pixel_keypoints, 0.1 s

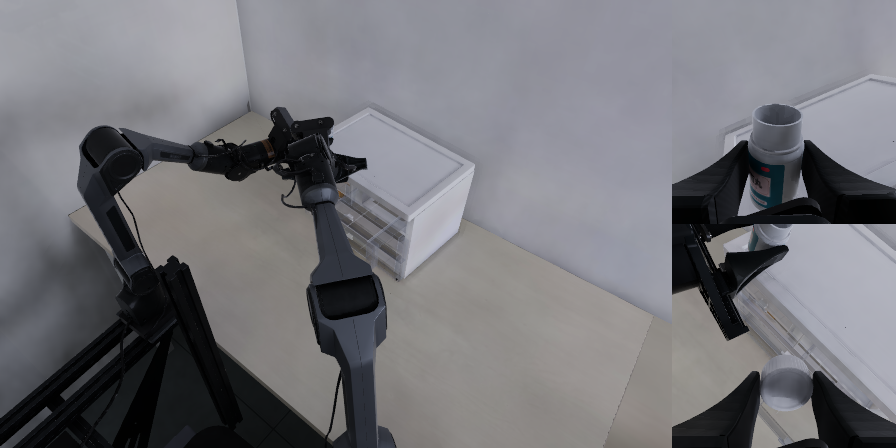R -13 -102 974, 15 3 99, 98 -10 -14, 35. L -30 -204 1090, 84 -35 41, 49 82 -31, 36. Camera 951, 0 -69 -72

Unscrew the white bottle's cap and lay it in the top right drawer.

R495430533505444526520449524 L454382511502369521492357522
